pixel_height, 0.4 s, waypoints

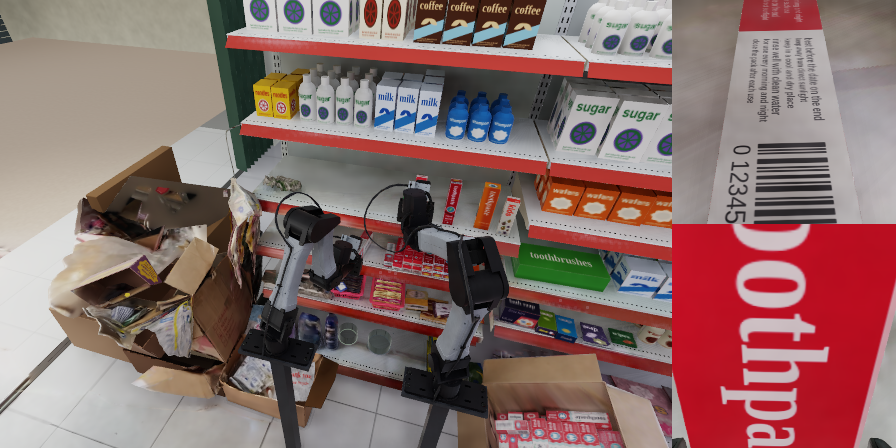R 256 642 974, 27 19 94, 96 -2 -27, 54. L 68 889 1003, 38 36 85, 91 1 -42, 31. Camera 914, 0 60 80, 100 0 0

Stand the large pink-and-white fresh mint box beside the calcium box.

R416208307493493516501 L350272096490497482493
